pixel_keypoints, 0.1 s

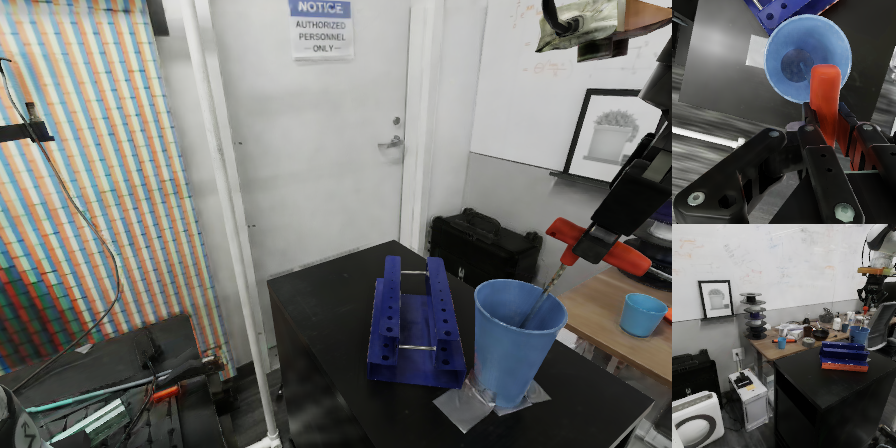R 228 17 293, -17 80 58, 72 -31 63, 18. Camera 373, -4 -91 -42

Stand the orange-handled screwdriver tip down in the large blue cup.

R821421603729594601735581559
